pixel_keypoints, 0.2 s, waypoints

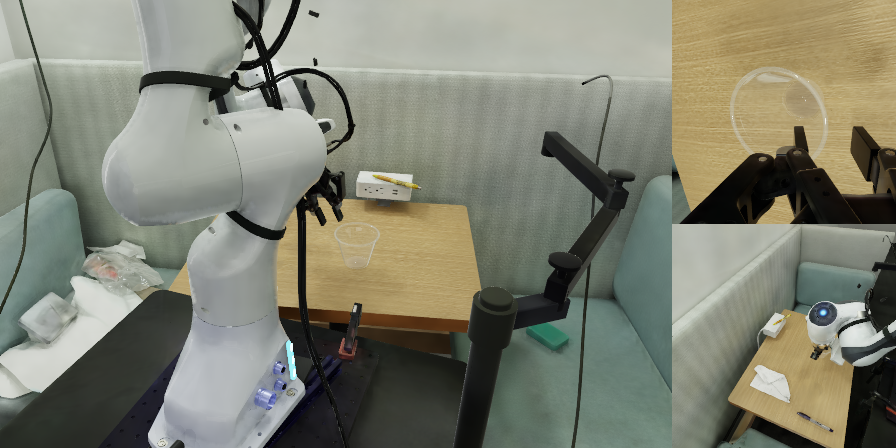R -12 -14 1166, 40 85 34, -86 22 45, 38. Camera 679, 0 -87 -50

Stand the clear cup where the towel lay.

R471416503507485503484494503
